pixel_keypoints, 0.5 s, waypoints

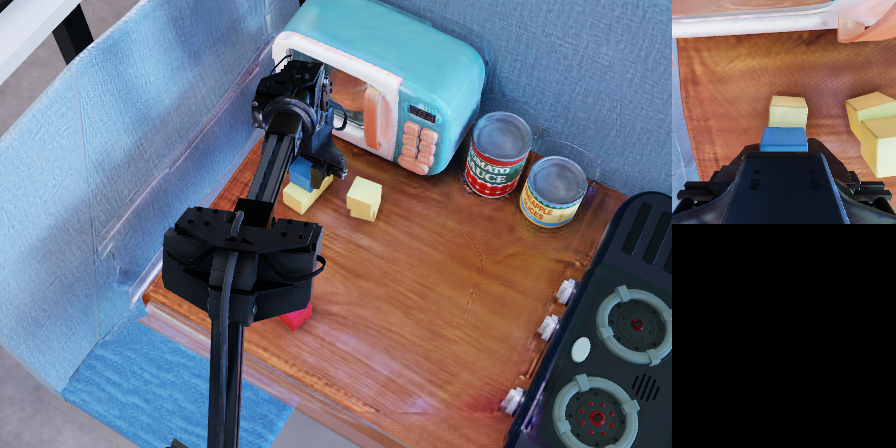R -34 -65 957, -1 47 88, 84 49 -25, 29. Camera 870, 0 -47 -88

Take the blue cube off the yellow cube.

R479421443468492450493523450
